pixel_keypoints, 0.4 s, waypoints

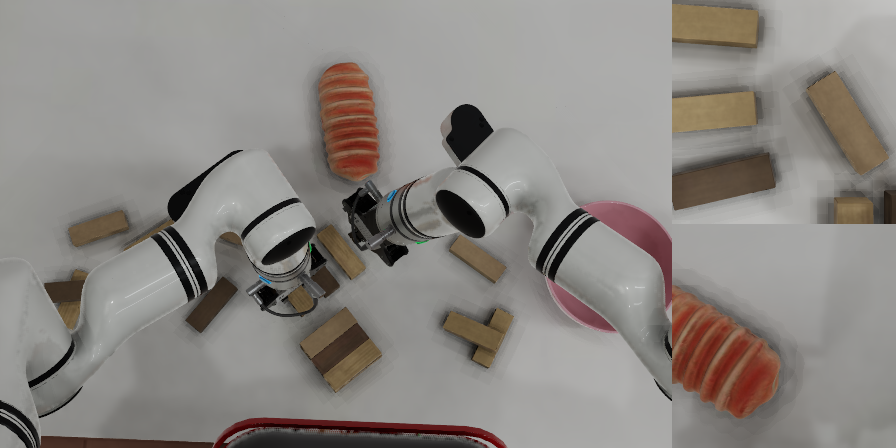R 27 11 1051, -29 14 95, 59 81 6, 0. L -52 72 1051, 1 26 97, 79 -60 15, 21. Camera 1061, 0 -25 -97

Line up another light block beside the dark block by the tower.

R561488499520500500530521500 L448561509473571509434616506
